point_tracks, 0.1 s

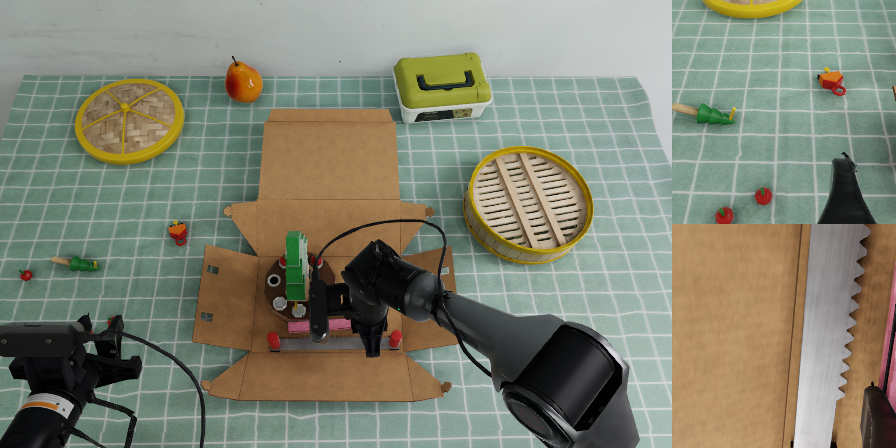R 49 160 843, 2 46 89, -7 -89 46, 15. L -304 131 664, 0 -51 86, 100 0 1, 35. Camera 851, 0 -47 -88
0: (368.7, 297.2, 0.737)
1: (367.0, 332.0, 0.835)
2: (365.0, 311.4, 0.851)
10: (57.2, 400.5, 0.560)
11: (121.7, 326.0, 0.664)
12: (79.0, 325.9, 0.664)

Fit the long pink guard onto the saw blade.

0: (369.2, 299.5, 0.744)
1: (367.5, 329.7, 0.846)
2: (366.4, 317.9, 0.855)
10: (57.2, 400.5, 0.560)
11: (122.1, 326.1, 0.664)
12: (78.6, 326.0, 0.664)
